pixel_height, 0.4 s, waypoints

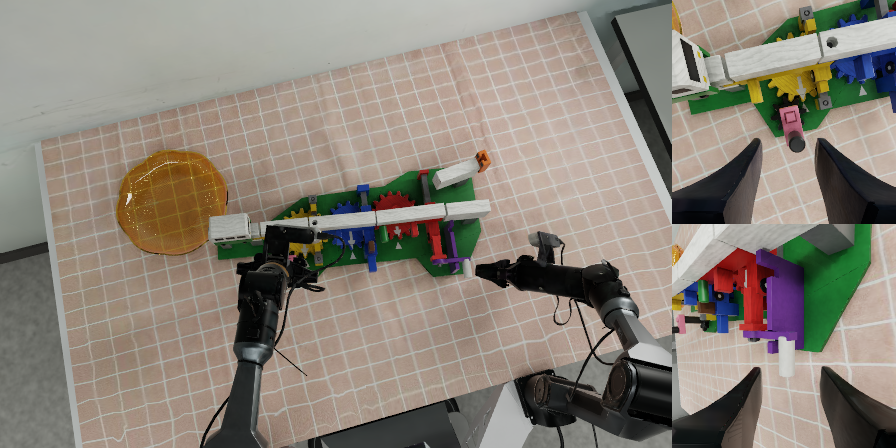R 313 1092 190, -69 69 22, 72 69 8, 44. L -100 1017 187, 5 94 33, 99 -1 -11, 41. Camera 1180, 0 97 26, 100 0 0

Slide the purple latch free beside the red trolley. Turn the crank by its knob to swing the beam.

R486274086497499502499 L290276140497503502499
